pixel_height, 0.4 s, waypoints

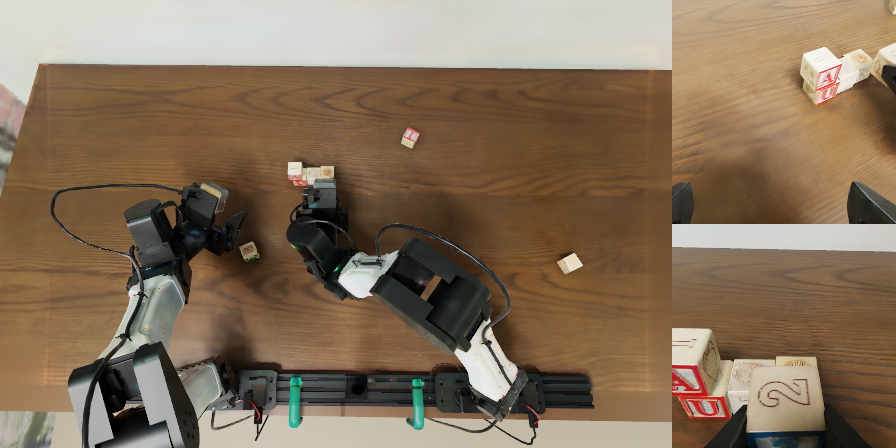R -29 832 371, -1 29 96, 100 -2 2, 30. L -212 781 311, 43 51 74, 87 -2 -49, 69. Camera 896, 0 94 33, 100 0 0

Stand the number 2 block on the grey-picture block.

R321187073502501501470 L229208115500500500501
